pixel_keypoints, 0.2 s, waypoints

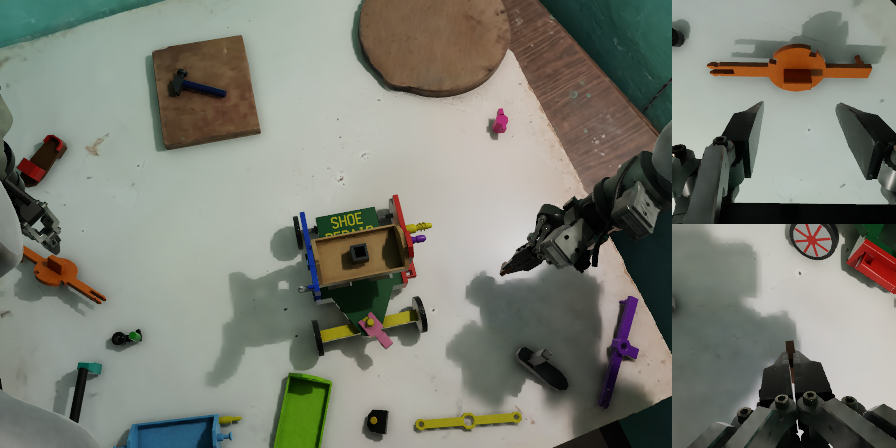R 248 63 888, -52 48 71, -70 -72 -3, 6. L -410 23 859, -5 49 87, -86 -47 21, 52. Camera 922, 0 -33 -94

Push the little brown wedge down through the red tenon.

R726502510661570497652554498 L172456500189507500226542501
